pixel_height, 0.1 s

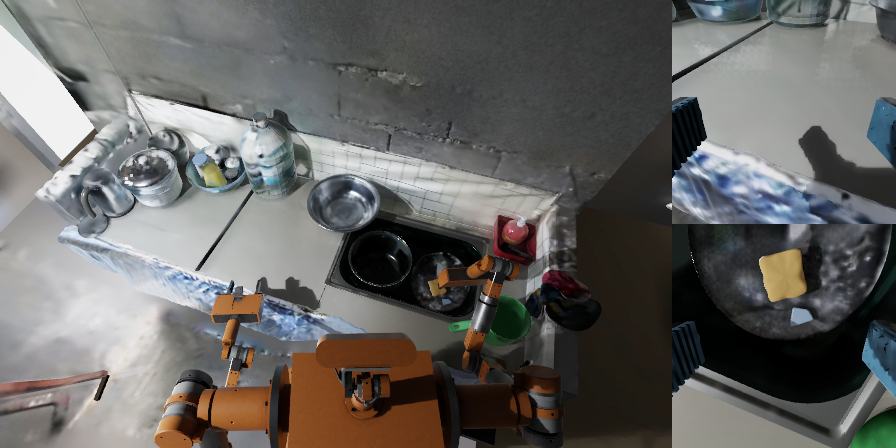R 397 1258 573, -7 97 21, 100 6 8, 88. L -355 1248 575, 0 38 93, 100 -2 1, 88. Camera 1493, -2 83 56, 100 2 0

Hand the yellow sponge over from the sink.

R448279214513497501500 L245285245500500500500
